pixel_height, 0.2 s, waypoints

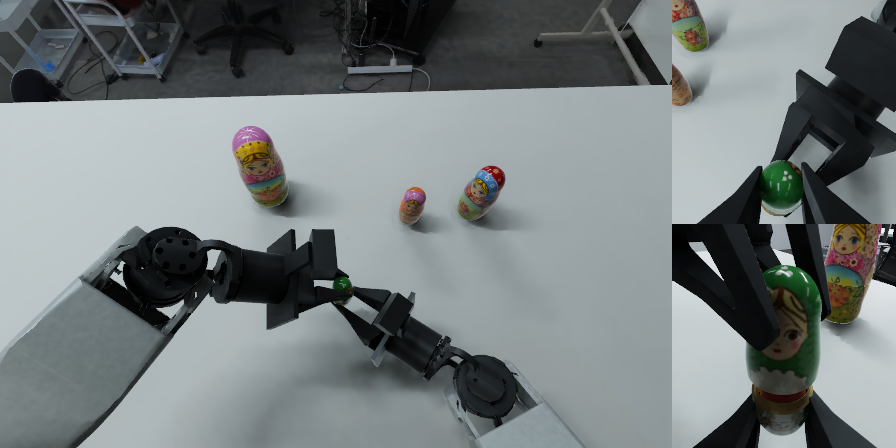R -5 491 119, -81 15 57, 57 -2 82, 26. L -8 429 118, 79 61 7, 9 0 -100, 23. Camera 559, -3 90 44, 100 3 0

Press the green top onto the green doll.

R342297071501500501490 L339288117499500501491
